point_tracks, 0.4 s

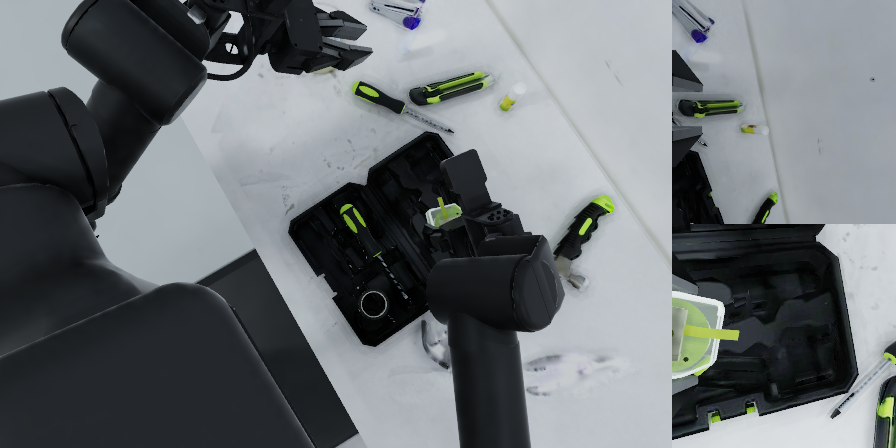R 184 0 816, -14 -16 98, 91 -40 6, 61. L 26 -239 663, 82 -8 56, 22 96 -18, 27. Camera 859, 0 -16 -99
0: (479.9, 237.6, 0.699)
1: (426.7, 233.8, 0.814)
2: (471.5, 214.0, 0.819)
10: (275.3, 30.9, 0.596)
11: (360.0, 59.0, 0.659)
12: (351.9, 27.3, 0.668)

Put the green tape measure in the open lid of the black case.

0: (476.3, 238.0, 0.713)
1: (435.8, 229.1, 0.829)
2: (457.2, 219.7, 0.831)
10: (275.3, 31.0, 0.596)
11: (360.0, 59.3, 0.659)
12: (351.9, 27.3, 0.668)
